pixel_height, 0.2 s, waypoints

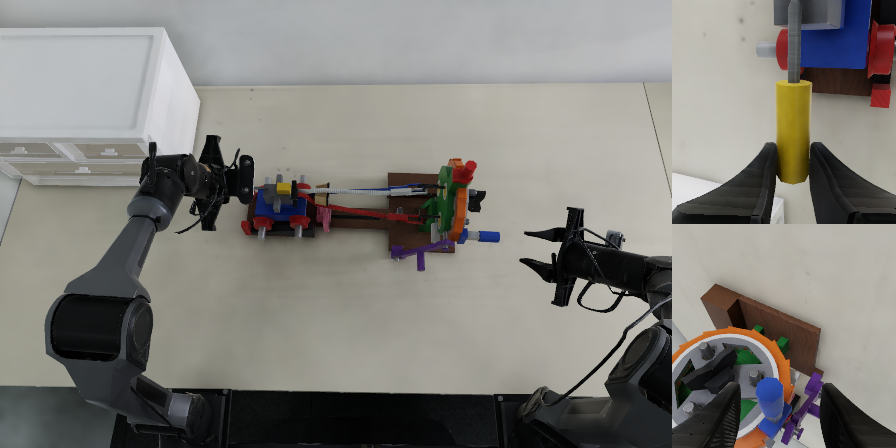R 311 858 293, -58 67 46, -12 49 -86, 41. L -241 845 417, 10 92 37, -6 38 -92, 16. Camera 989, -4 93 37, 100 4 0

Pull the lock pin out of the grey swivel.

R532248131500499501501 L226187149499499499493
